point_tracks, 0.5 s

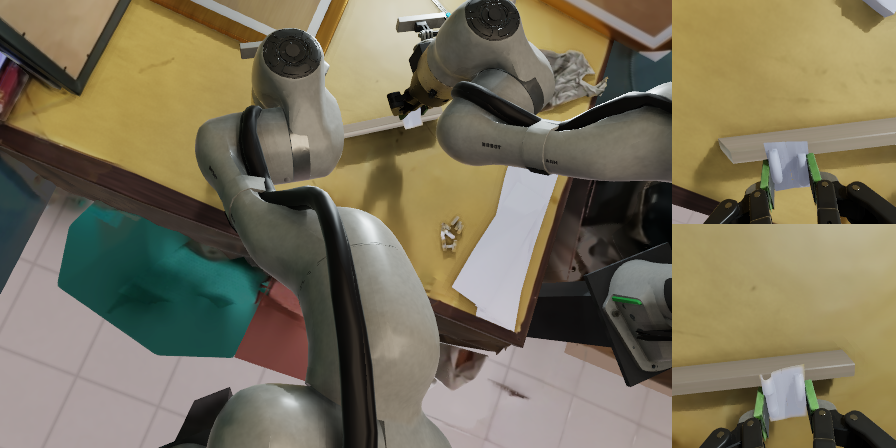R 141 -212 1019, -16 14 98, 95 -25 20, 36. L -109 -152 967, -17 14 98, 95 -24 20, 34. Camera 1014, 17 -14 -98
0: (433.0, 85.4, 0.902)
1: (397.4, 113.6, 1.014)
2: (425.0, 107.3, 1.025)
10: (279.1, 115.6, 0.850)
11: (289.2, 134.8, 0.973)
12: (259.5, 141.3, 0.962)

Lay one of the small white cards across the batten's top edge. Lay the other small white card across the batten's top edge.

0: (429.6, 86.1, 0.916)
1: (397.3, 113.3, 1.029)
2: (419.8, 108.2, 1.038)
10: (277.7, 119.2, 0.866)
11: (285.4, 138.0, 0.987)
12: (261.5, 143.5, 0.979)
